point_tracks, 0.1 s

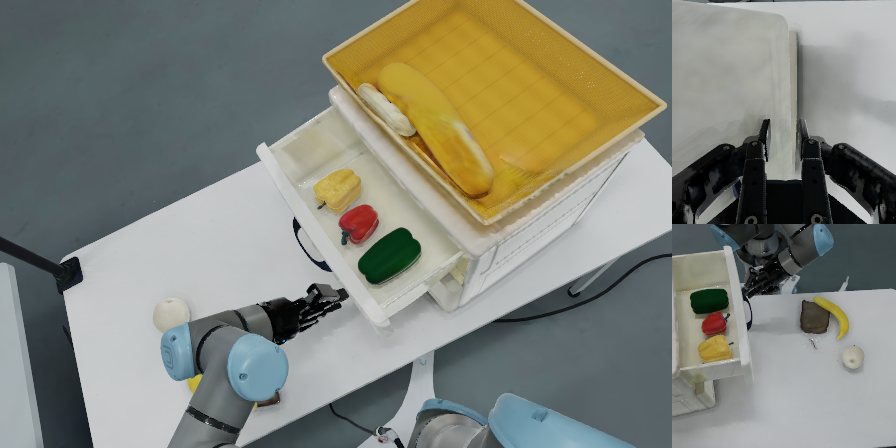R 2 137 886, 73 -16 66, -42 65 63, 28. Camera 1053, -15 -39 -91
0: (283.5, 319.1, 0.807)
1: (342.7, 292.4, 0.871)
2: (331.4, 307.3, 0.901)

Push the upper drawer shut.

0: (291.8, 313.3, 0.808)
1: (350.2, 287.0, 0.872)
2: (338.7, 301.9, 0.903)
